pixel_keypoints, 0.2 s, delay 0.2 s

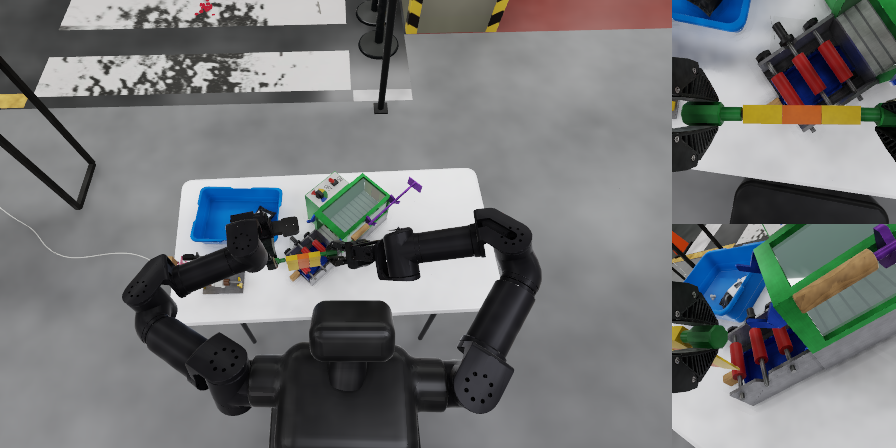R -15 94 1275, -56 4 83, 14 99 4, 22. L -201 118 1259, 5 46 88, 17 87 -46, 24. Camera 1377, -1 -47 -88

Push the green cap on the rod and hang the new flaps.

R517544499494530499496557500 L430532500438561503437549497
